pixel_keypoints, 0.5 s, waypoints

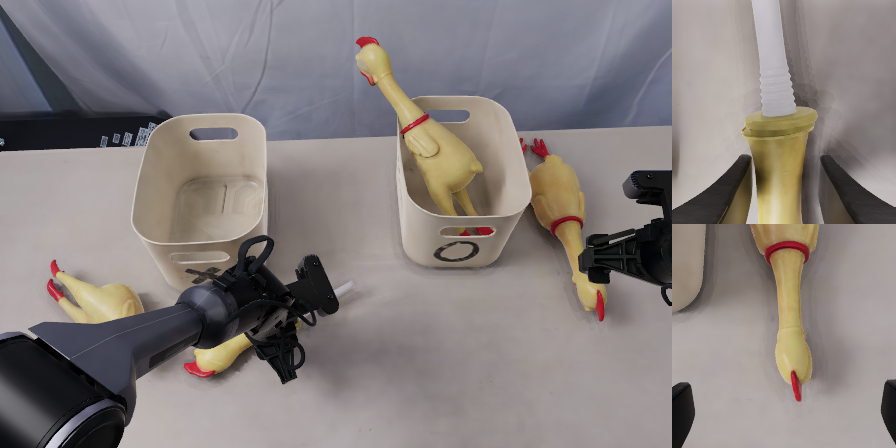R 360 46 683, 0 15 99, 100 0 0, 99. L -91 146 780, -4 33 94, 39 87 -29, 37. Camera 727, 0 -61 -79

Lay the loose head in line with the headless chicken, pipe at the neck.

R850541500741556500841556500 L425634504435667510430647496
